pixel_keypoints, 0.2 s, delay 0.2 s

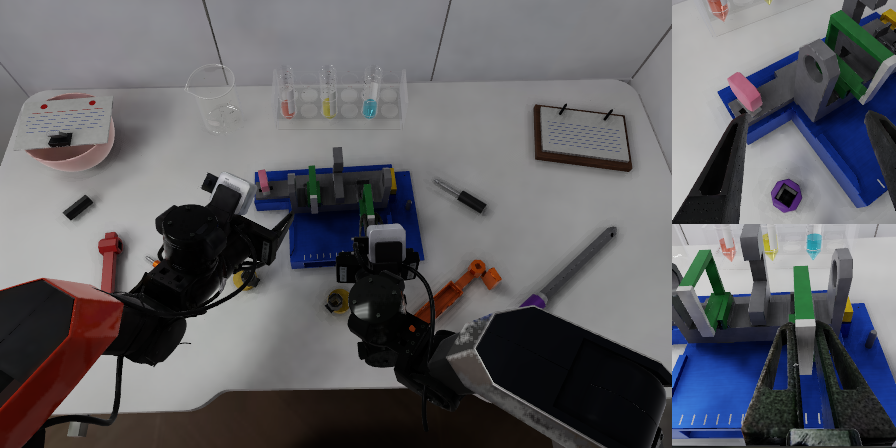R 49 -3 665, -6 -80 60, 100 -5 3, 9. L -99 -23 675, 44 -57 69, 88 42 -22, 67. Camera 696, 0 -46 -89

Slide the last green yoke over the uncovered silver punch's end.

R545598514527489513541488513 L381553500457494501408459499
